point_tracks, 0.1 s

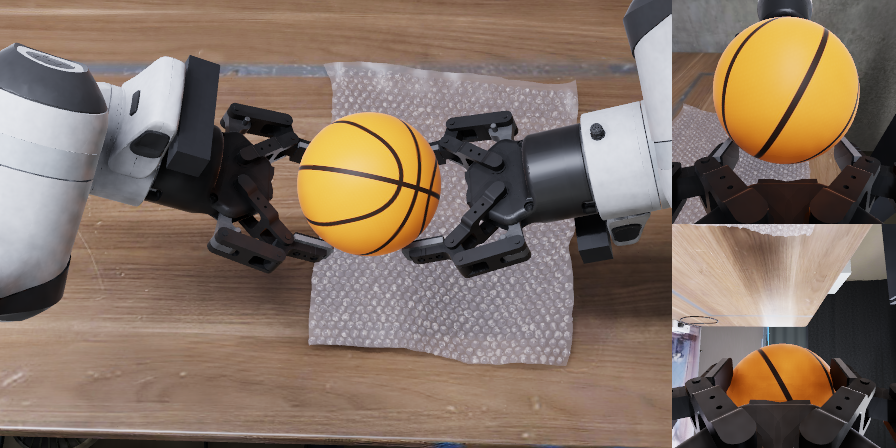R 65 -17 779, -92 19 35, -2 86 -51, 85. L -10 -17 778, 89 25 39, -2 86 -51, 85. Camera 883, 0 -51 -86
0: (547.4, 176.7, 0.737)
1: (408.8, 155.8, 0.806)
2: (411.5, 257.8, 0.753)
10: (193.9, 166.5, 0.732)
11: (323.1, 256.8, 0.751)
12: (325.9, 154.9, 0.805)

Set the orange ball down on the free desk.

0: (534.2, 204.7, 0.775)
1: (395.6, 165.6, 0.820)
2: (397.7, 266.3, 0.766)
10: (187.0, 151.2, 0.713)
11: (313.4, 250.0, 0.739)
12: (317.7, 147.0, 0.793)
